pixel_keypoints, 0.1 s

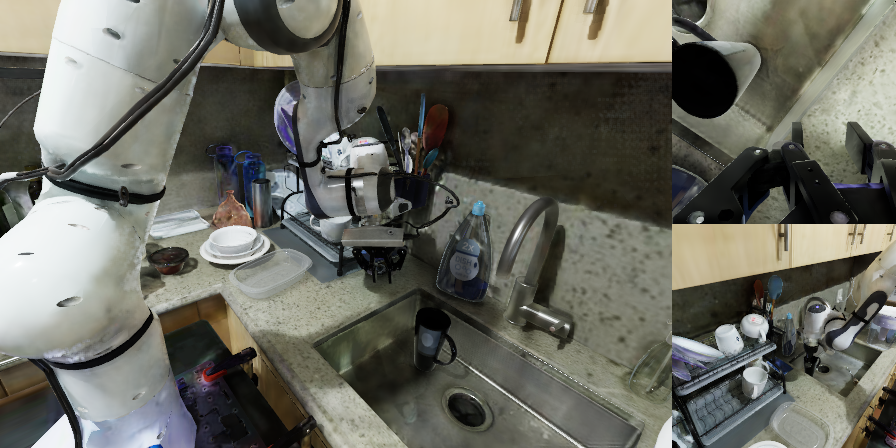R 120 139 836, 16 90 41, -94 2 33, 33. Camera 705, 3 -91 -41

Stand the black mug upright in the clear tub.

R574540505583606496565599501
